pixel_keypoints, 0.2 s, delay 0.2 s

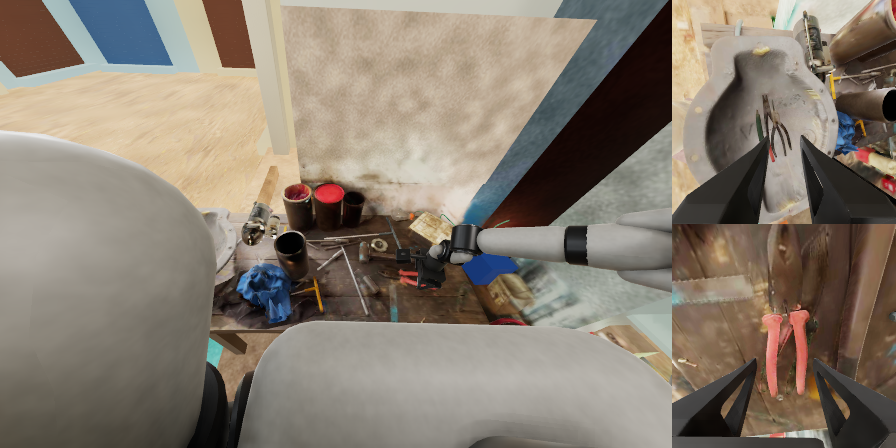R 276 176 659, -12 67 73, 21 -70 68, 68. L -448 7 536, 28 35 89, 96 -8 -27, 36. Base. Camera 614, 3 -69 -73

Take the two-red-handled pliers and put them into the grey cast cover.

R600553507583602501581563511 L277475500343503498325505502 B500500500
